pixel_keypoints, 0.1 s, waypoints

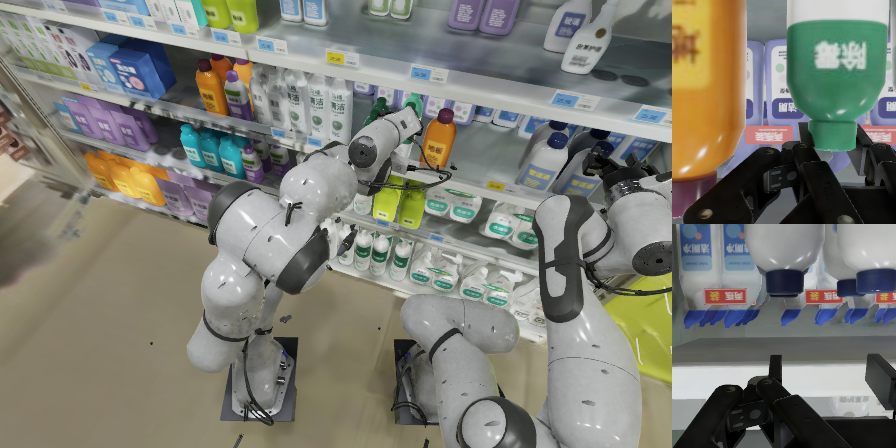R 623 -154 810, 34 -62 71, -94 -27 21, 65. L 212 -315 1063, 45 -46 77, -88 -39 28, 32. Camera 1140, -1 -60 -80

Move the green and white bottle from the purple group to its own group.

R787440500798405499752392501 L558360508568342503575345511
